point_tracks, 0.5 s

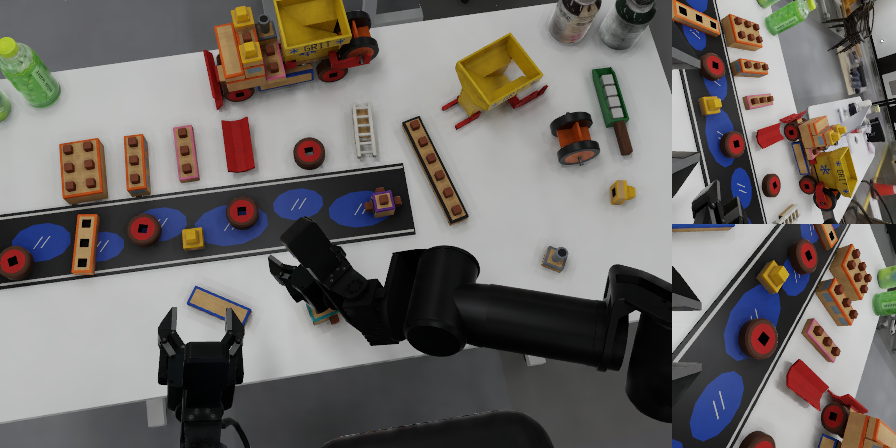R -71 44 1088, -54 -31 78, 70 -68 22, 40. L -174 121 942, -12 -71 70, 98 4 21, 63. Camera 1113, 0 -31 -95
0: (331.9, 283.5, 0.994)
1: (274.0, 267.2, 1.081)
2: (302.9, 239.5, 1.094)
10: (201.0, 398.6, 0.858)
11: (233.9, 317.9, 0.951)
12: (168.6, 317.2, 0.933)

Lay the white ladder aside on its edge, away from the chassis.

0: (352.1, 249.5, 1.005)
1: (302.6, 222.7, 1.098)
2: (337.8, 203.4, 1.107)
10: (244.6, 408.4, 0.874)
11: (268.9, 321.9, 0.958)
12: (204.6, 323.8, 0.937)
